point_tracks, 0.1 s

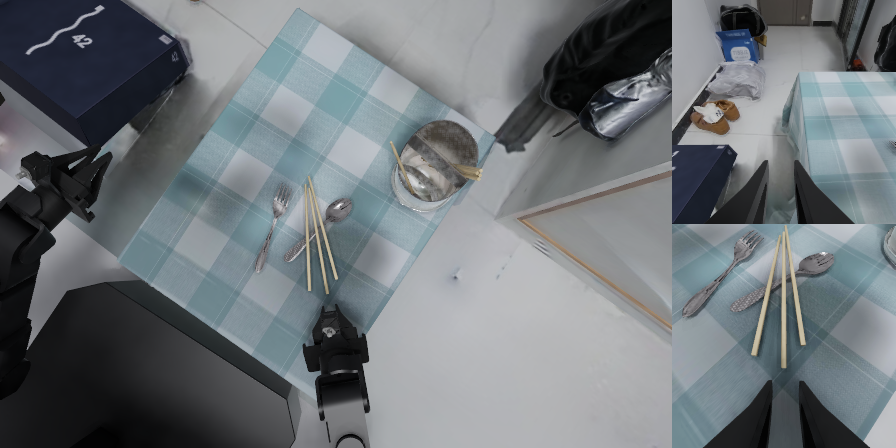R -9 153 870, -12 -66 74, 99 -16 1, 19. L -364 -106 774, 51 -74 43, 84 55 -5, 19. Camera 936, 0 -9 -100
0: (339.3, 373.3, 0.781)
1: (319.6, 314.3, 0.870)
2: (341.9, 310.5, 0.870)
10: (40.6, 212.0, 0.722)
11: (110.5, 161.9, 0.773)
12: (89.9, 148.2, 0.775)

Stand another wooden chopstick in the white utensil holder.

0: (336.3, 356.0, 0.805)
1: (316.9, 299.8, 0.892)
2: (338.9, 296.1, 0.893)
10: (40.7, 212.0, 0.722)
11: (110.6, 162.0, 0.773)
12: (89.8, 148.2, 0.774)
